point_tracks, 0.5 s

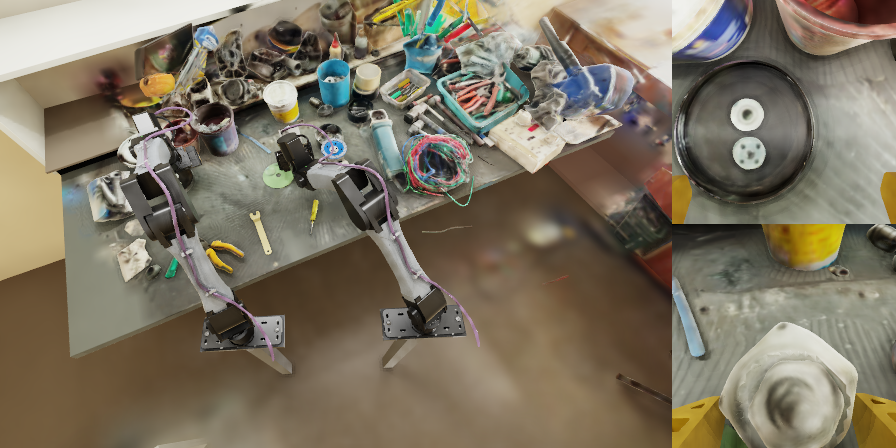R -139 -234 1124, -25 -48 84, 95 -29 11, 60. L -482 -173 1059, -19 5 98, 91 -38 20, 93. Camera 925, -2 -48 -88
0: (298.6, 163.7, 1.023)
1: (280.7, 154.6, 1.120)
2: (304.7, 147.9, 1.129)
10: (166.0, 157.8, 0.942)
11: (195.5, 160.7, 1.070)
12: (158.6, 173.5, 1.048)

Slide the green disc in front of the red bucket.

0: (307.5, 156.7, 0.969)
1: (288.0, 147.1, 1.060)
2: (299.8, 142.2, 1.068)
10: (187.4, 156.2, 0.943)
11: (219.4, 163.6, 1.068)
12: (181.8, 170.3, 1.057)
